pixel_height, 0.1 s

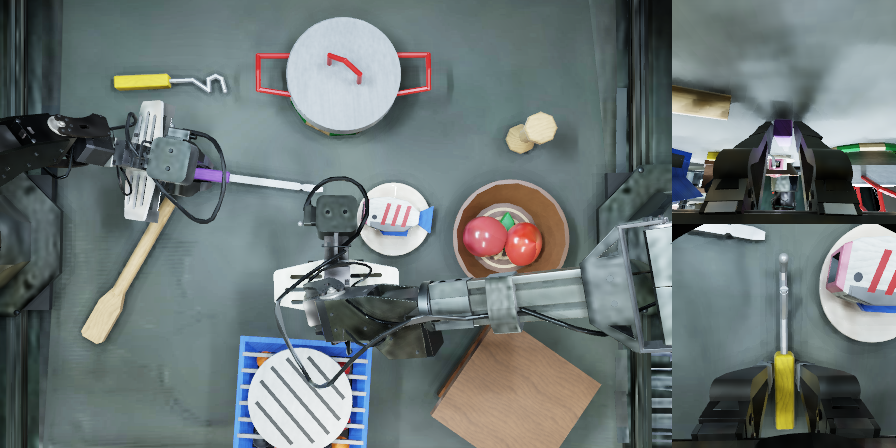R 5 829 -42, 0 99 17, 100 0 1, 17. L -175 831 94, 64 76 -11, 15 1 99, 18. Camera 844, 1 100 3, 100 -1 0

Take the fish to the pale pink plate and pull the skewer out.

R334273012500500500521 L205175013500500500517
